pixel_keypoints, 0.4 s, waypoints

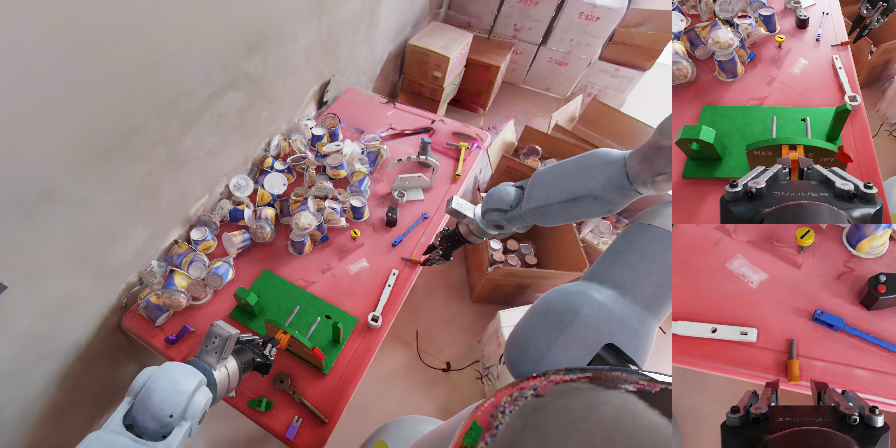R 238 95 1030, -39 44 81, 33 -75 57, 34. L -119 233 769, 33 1 95, 87 40 -30, 9. Camera 906, 0 -60 -80

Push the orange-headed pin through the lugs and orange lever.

R611527509582564511585544506 L409700500445675502438668498
